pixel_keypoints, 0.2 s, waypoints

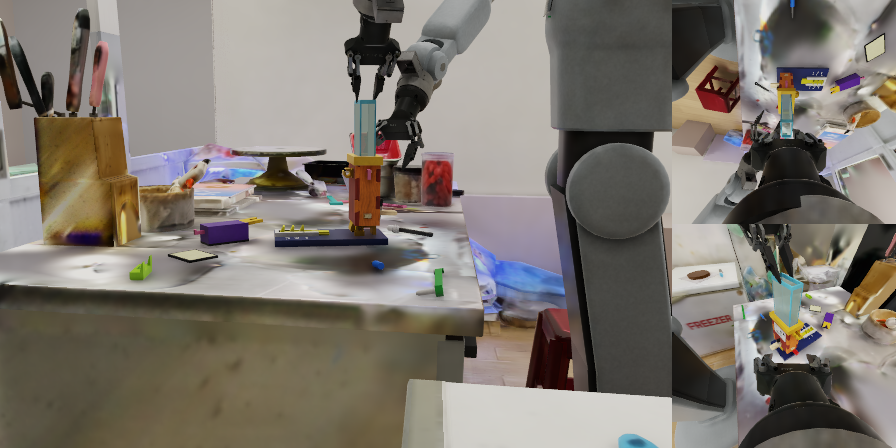R 94 -114 1242, -35 81 -48, -87 -9 49, 80. L 53 -224 1122, -7 64 77, -99 1 -11, 28. Camera 236, 0 -98 -18

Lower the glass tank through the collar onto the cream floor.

R565348500571415499524412501 L537232501524318502535318500
